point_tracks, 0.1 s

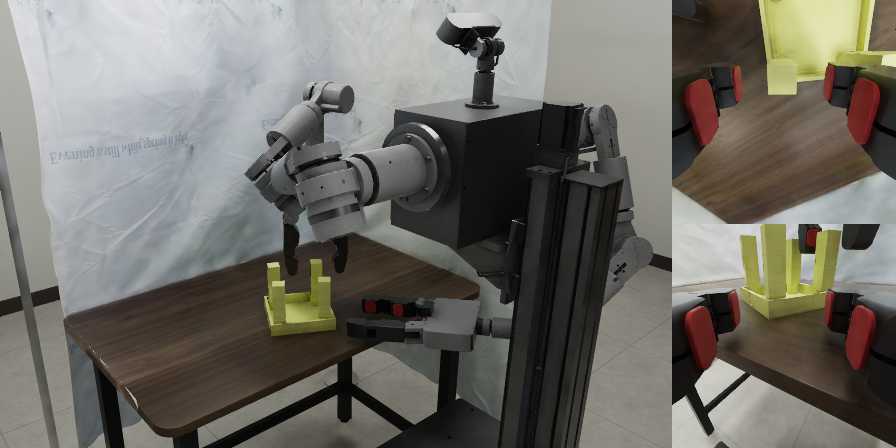R 61 227 1550, -94 -4 32, 32 -31 89, 106. L -54 113 1646, -1 94 34, -100 2 -7, 106. Camera 784, 0 -94 -34
0: (407.7, 319.7, 1.511)
1: (352.8, 326.9, 1.494)
2: (367.3, 304.5, 1.607)
10: (315.4, 224.0, 1.605)
11: (291.8, 267.2, 1.642)
12: (339.4, 266.0, 1.651)

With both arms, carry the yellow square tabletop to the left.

0: (407.6, 319.7, 1.511)
1: (352.8, 327.0, 1.494)
2: (367.2, 304.5, 1.607)
10: (315.5, 224.7, 1.597)
11: (291.8, 268.2, 1.633)
12: (339.5, 266.9, 1.643)
